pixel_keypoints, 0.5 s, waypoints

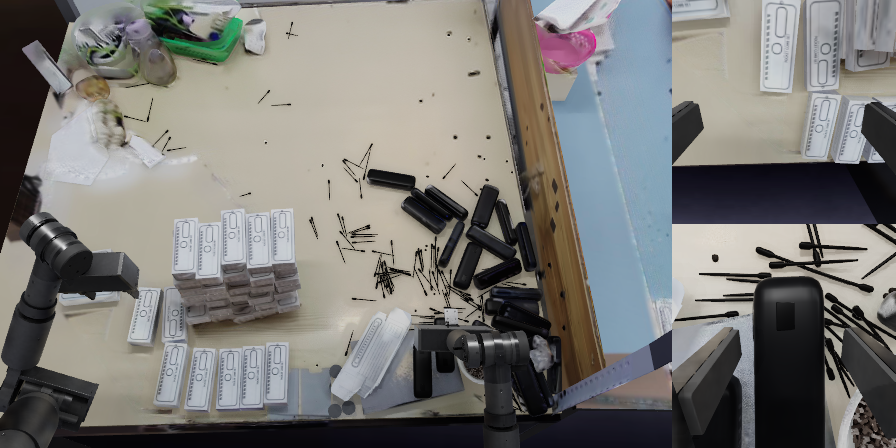R 240 236 1330, 3 7 100, 100 1 -3, 49. L -440 138 1199, 4 43 90, 100 -3 -3, 80. Camera 1354, -1 -46 -89

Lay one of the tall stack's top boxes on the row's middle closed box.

R619663479590653481630654480 L255574501305604501255606501
